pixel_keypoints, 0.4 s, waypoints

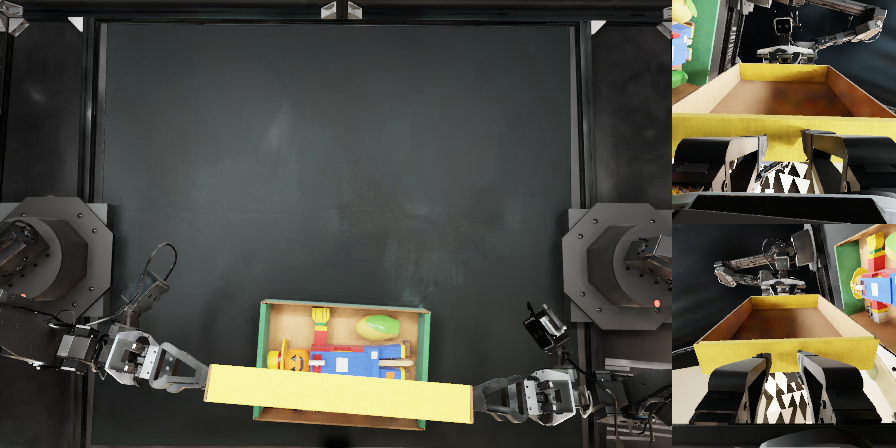R 158 221 623, -100 -3 -1, -2 37 93, 25. L -153 197 626, 99 15 -3, 2 -36 -93, 24. Camera 847, 0 -7 -100

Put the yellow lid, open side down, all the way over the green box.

R720810476627765503619779490 L286749486380733510385748497
